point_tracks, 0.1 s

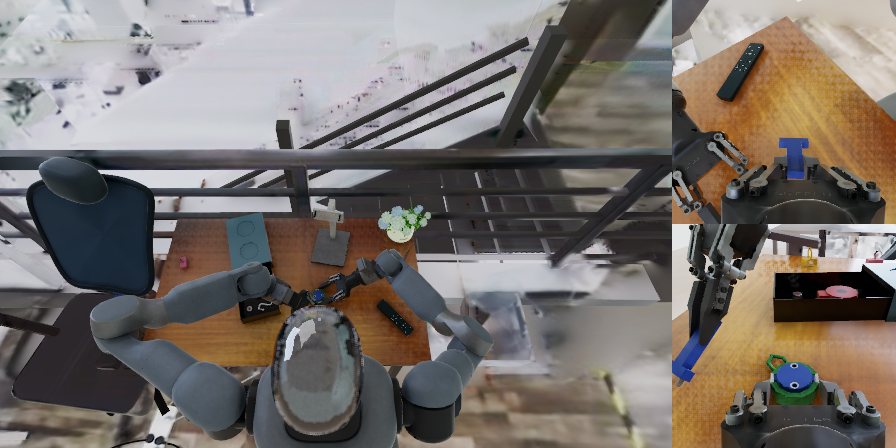R -59 267 1330, -83 45 32, -23 -81 54, 52. L -49 308 1228, 65 49 58, -43 87 -25, 18. Camera 1268, -1 -55 -84
0: (347.3, 283.3, 1.292)
1: (322.0, 305.2, 1.310)
2: (318.0, 287.4, 1.349)
10: (296.7, 301.4, 1.158)
11: (319.3, 319.4, 1.223)
12: (324.1, 309.2, 1.233)

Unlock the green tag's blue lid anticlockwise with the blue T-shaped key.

0: (347.3, 283.3, 1.292)
1: (320.8, 300.1, 1.321)
2: (319.1, 292.5, 1.338)
10: (297.4, 306.4, 1.167)
11: (324.2, 320.6, 1.225)
12: (326.1, 314.9, 1.232)
